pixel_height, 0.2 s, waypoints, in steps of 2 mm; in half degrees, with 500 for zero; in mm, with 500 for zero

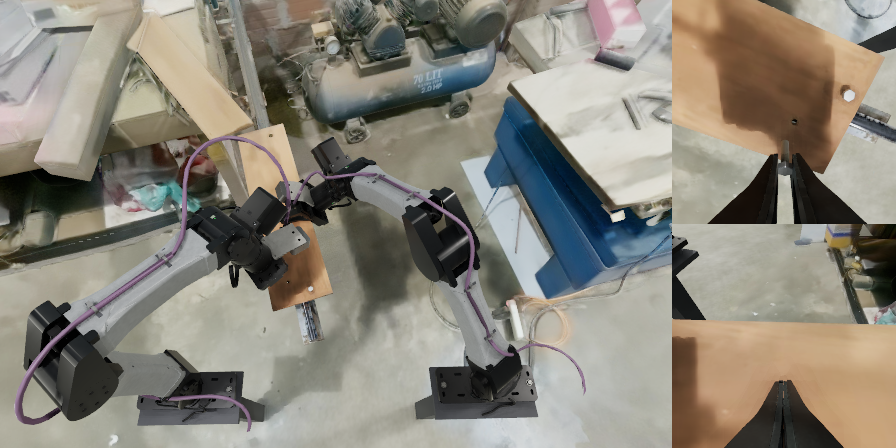R -133 811 451, -82 51 -26, -30 -1 95, 0. L -139 759 302, 21 97 12, 60 -3 -80, 9. Camera 1625, -2 88 47, 100 2 0

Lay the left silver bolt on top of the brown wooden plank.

R289222399499502494500 L279254439532502459491
